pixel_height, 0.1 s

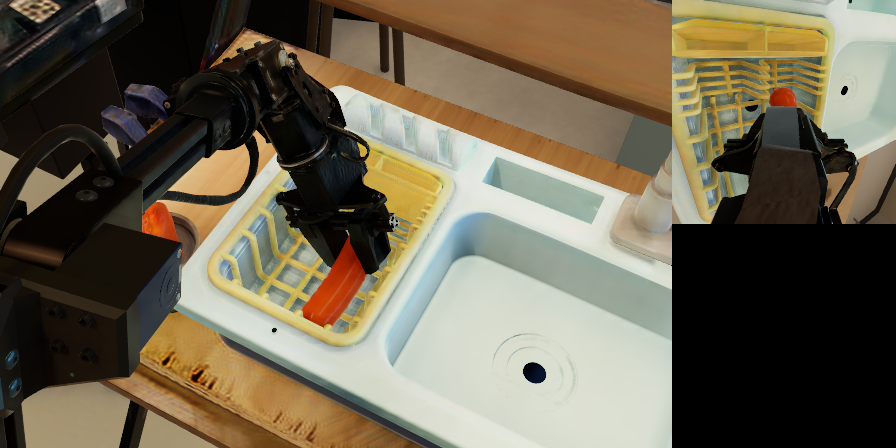R 15 518 363, 41 87 -27, 77 -49 -41, 24. Camera 597, 0 80 60, 100 0 0

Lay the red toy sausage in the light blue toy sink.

R336200129498485507476
